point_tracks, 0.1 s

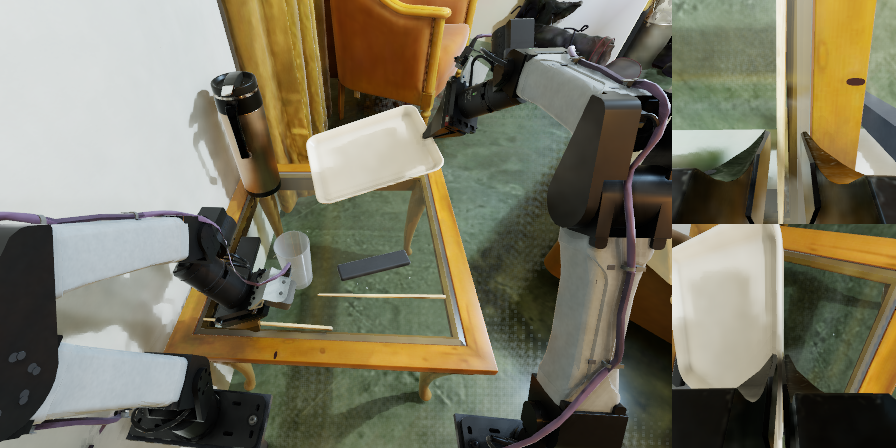R 205 -202 674, -51 -3 86, 85 15 51, 4. L -148 184 587, 54 62 57, -10 72 -68, 24. Camera 567, -5 -69 -73
0: (479.3, 117.7, 0.571)
1: (425.5, 130.5, 0.668)
2: (433.1, 133.9, 0.680)
10: (210.0, 289.2, 0.518)
11: (255.5, 331.2, 0.572)
12: (261.7, 309.7, 0.602)

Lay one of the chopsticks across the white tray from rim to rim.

0: (461.0, 150.7, 0.645)
1: (410.8, 163.5, 0.730)
2: (415.8, 166.7, 0.742)
10: (212.6, 289.6, 0.525)
11: (257.4, 330.7, 0.580)
12: (263.5, 309.1, 0.610)
